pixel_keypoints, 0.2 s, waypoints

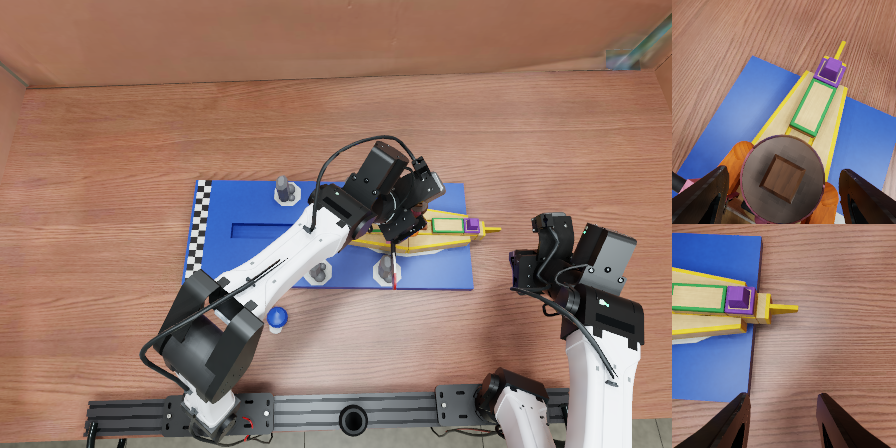R 331 59 772, -3 -23 97, 100 -4 2, 39. L 142 -28 810, 62 0 78, 41 85 -33, 64. Camera 909, 0 -36 -93

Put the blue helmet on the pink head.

R722587501670551501702549501 L545449418596486424571421428
